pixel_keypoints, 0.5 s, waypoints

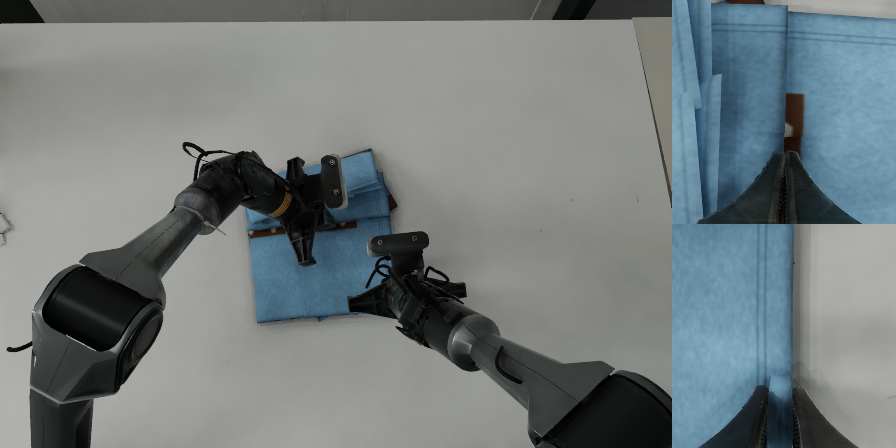R 94 99 884, -5 -2 100, 99 -12 5, 12. L -15 -2 914, 50 25 83, 12 93 -35, 0. Camera 891, 0 -33 -94

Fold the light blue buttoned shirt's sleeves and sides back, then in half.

R577615500556599500568597500 L419444443464498453459460461
